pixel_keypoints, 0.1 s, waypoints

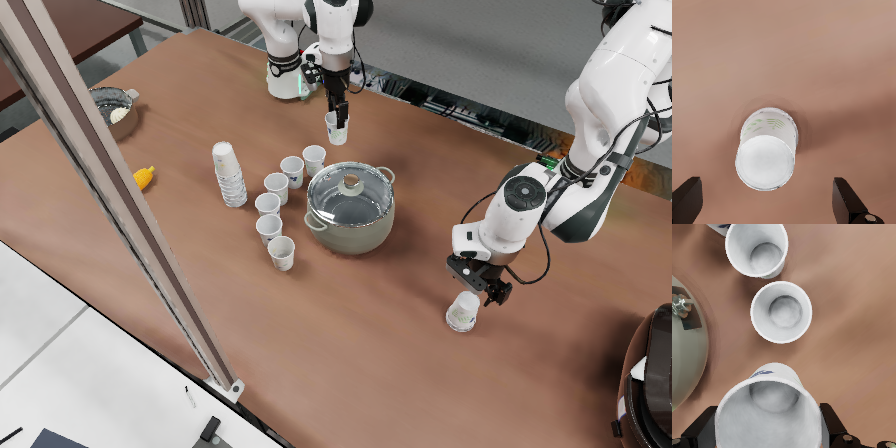R 1 -312 1358, 0 66 75, -32 -71 63, 72. L 317 153 1063, -2 59 81, -63 -63 45, 89. Camera 1090, -1 -61 -80

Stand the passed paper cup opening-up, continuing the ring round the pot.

R501304507504362520500345500 L648565515616580515654631510
